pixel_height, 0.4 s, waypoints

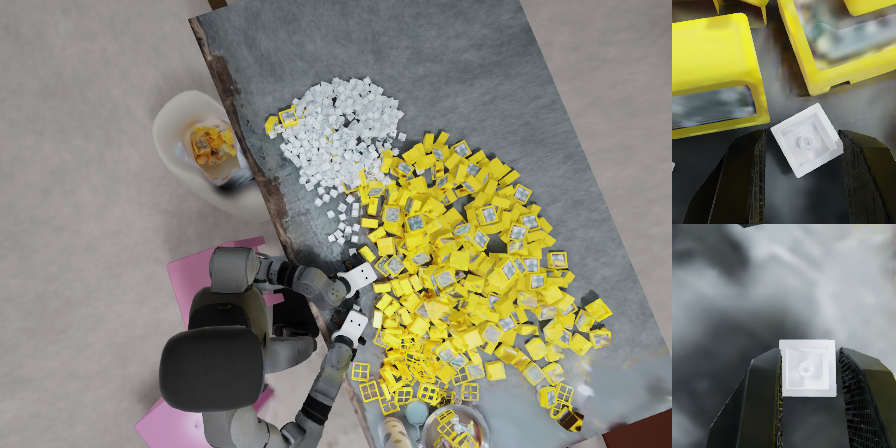R 47 1043 -133, 31 72 62, 89 0 -45, 18. L 80 1044 -27, 59 73 34, 50 0 -86, 24. Camera 1062, 0 100 9, 100 0 0

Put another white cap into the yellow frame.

R356315045499506500494 L367270018501500501488
